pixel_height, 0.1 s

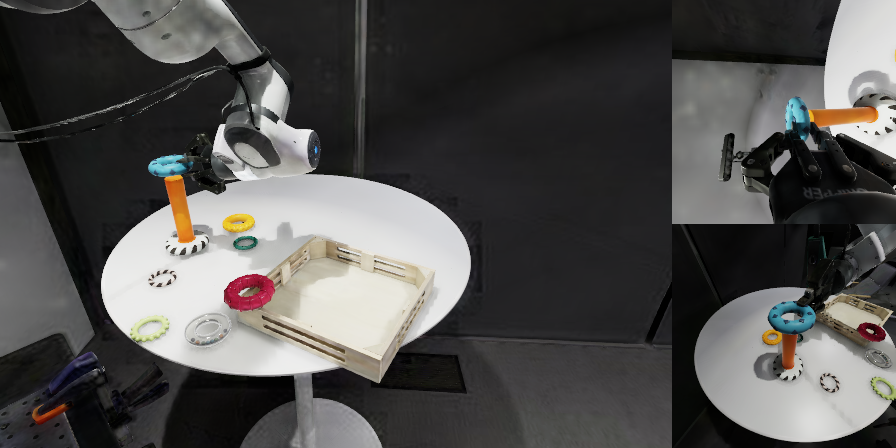R -343 308 845, -88 24 41, 21 97 -11, 28. Camera 528, 0 48 88, 100 1 0

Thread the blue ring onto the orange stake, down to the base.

R187175201501500499472
